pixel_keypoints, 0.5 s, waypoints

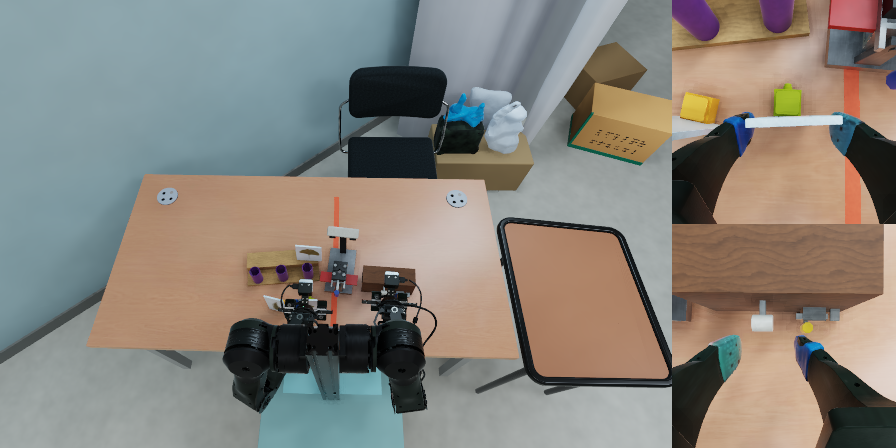R 166 234 1262, 5 -9 99, 100 6 -4, 41. L -91 260 1275, 4 -8 100, 100 4 -4, 60. Camera 1311, -1 -50 -87

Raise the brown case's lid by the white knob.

R552625495539607496560610496 L468636500479619501467618499
